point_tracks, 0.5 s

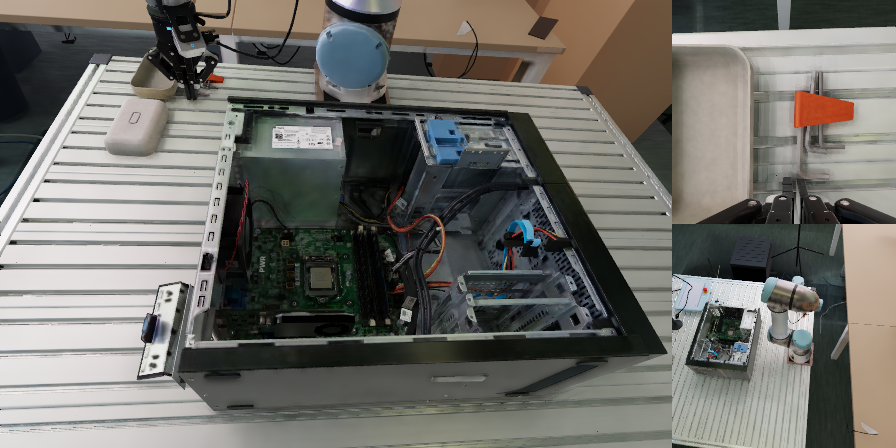R -294 -269 745, -10 59 80, 99 4 10, 7. Camera 483, 10 -59 -80
0: (177.7, 32.9, 0.649)
1: (185.3, 91.9, 0.743)
2: (198.7, 92.9, 0.746)

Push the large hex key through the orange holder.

0: (181.0, 24.9, 0.663)
1: (187.8, 83.8, 0.757)
2: (201.0, 84.8, 0.760)
